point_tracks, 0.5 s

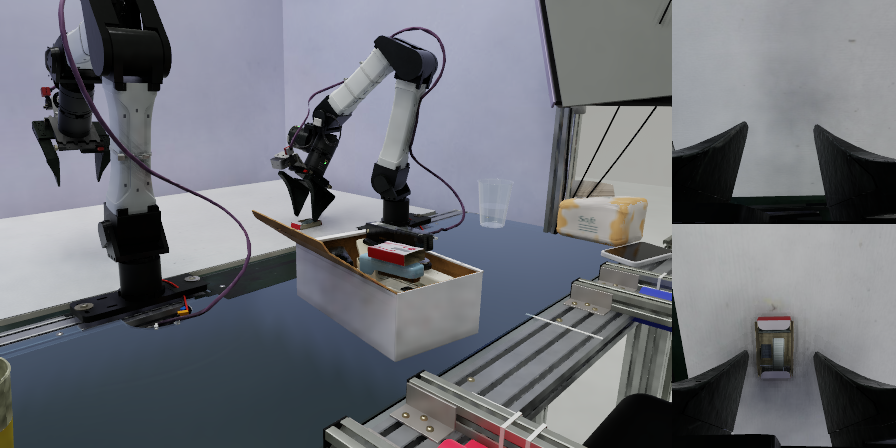R -76 -30 1283, -42 89 -17, -67 -18 72, 71. L -519 -99 1035, -37 66 65, 78 -16 61, 70. Camera 331, 0 -97 -25
0: (325.8, 169.8, 1.303)
1: (317.4, 215.1, 1.250)
2: (294.3, 209.1, 1.316)
10: (80.5, 128.2, 0.957)
11: (100.9, 172.7, 1.062)
12: (52.5, 177.2, 1.007)

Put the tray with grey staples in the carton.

0: (329.4, 177.7, 1.304)
1: (321.4, 223.3, 1.251)
2: (298.0, 217.0, 1.317)
10: (80.4, 128.0, 0.957)
11: (101.0, 172.5, 1.062)
12: (52.3, 177.0, 1.007)
